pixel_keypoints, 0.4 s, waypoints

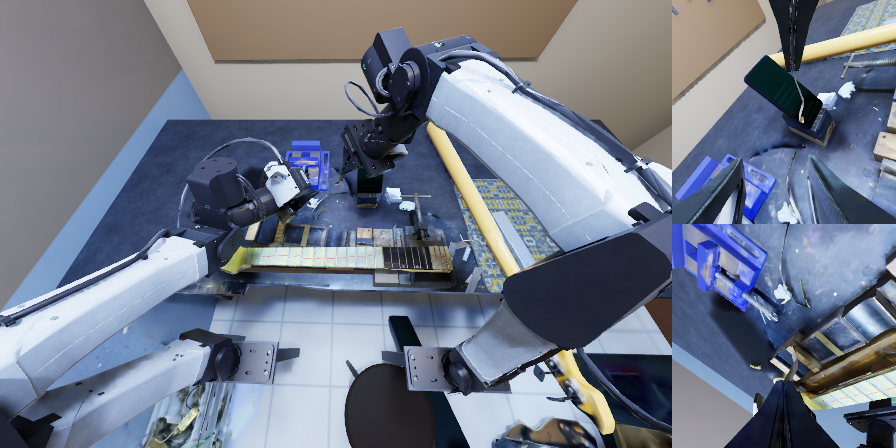R 25 -120 459, -45 24 86, 42 90 -3, 3. L -61 -87 475, 73 -43 53, 51 86 -2, 41. Camera 570, -2 -50 -87

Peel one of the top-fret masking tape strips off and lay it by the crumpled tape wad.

R538363523500411502503421504 L426469502482455496470423493
